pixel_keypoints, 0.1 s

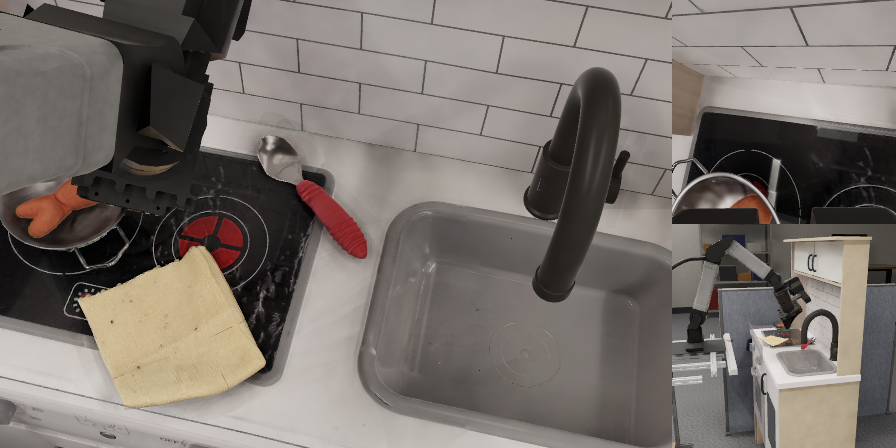R -158 -18 624, -27 -1 96, 94 22 27, 3. Camera 632, 0 -53 -85

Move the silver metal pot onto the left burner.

R299443518273454512298462512
